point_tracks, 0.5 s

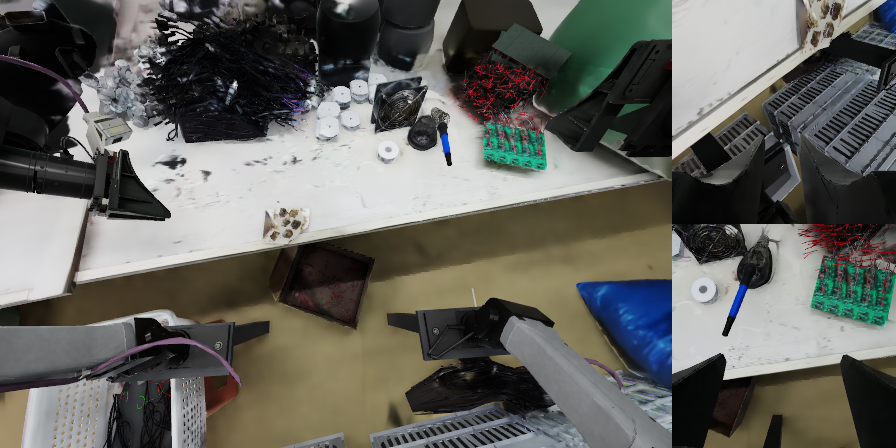R 334 -136 315, -5 -62 78, 100 -3 4, 87. L -320 -22 436, 64 9 76, 76 -16 -63, 26. Camera 551, 2 -33 -94
0: (703.5, 157.8, 0.221)
1: (550.9, 120.7, 0.313)
2: (629.0, 120.0, 0.317)
10: (59.9, 200.6, 0.345)
11: (164.0, 209.2, 0.422)
12: (156.5, 214.1, 0.450)

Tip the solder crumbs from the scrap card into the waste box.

10: (115.5, 213.4, 0.421)
11: (195.1, 218.1, 0.472)
12: (193.6, 221.6, 0.504)
